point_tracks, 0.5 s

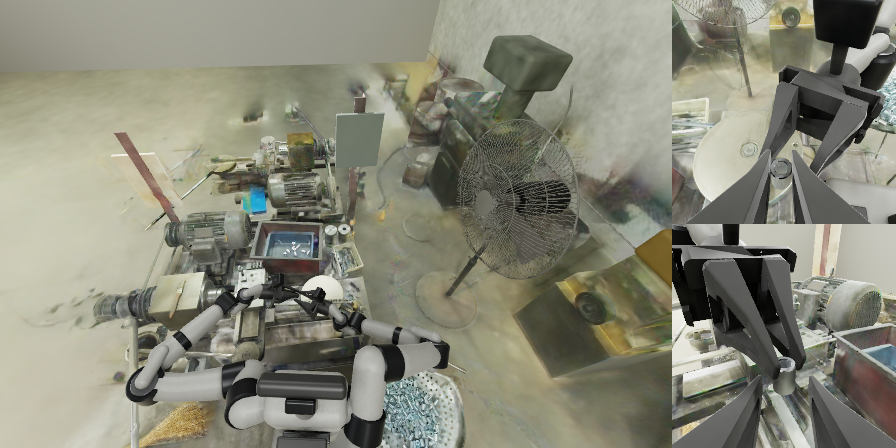R -145 285 1061, -92 -31 23, 38 -70 61, 33. L -154 267 1042, 91 16 38, 13 76 -63, 14. Camera 1286, 2 -66 -75
0: (327.0, 308.3, 1.034)
1: (295.7, 302.6, 1.045)
2: (301.9, 291.0, 1.078)
10: (264.3, 291.5, 0.997)
11: (296.1, 297.6, 1.031)
12: (295.7, 289.4, 1.053)

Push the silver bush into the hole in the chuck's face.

0: (349.1, 309.9, 1.018)
1: (317.2, 308.9, 1.039)
2: (322.4, 297.4, 1.077)
10: (254.1, 284.6, 0.975)
11: (285.2, 292.4, 1.023)
12: (285.3, 287.6, 1.036)
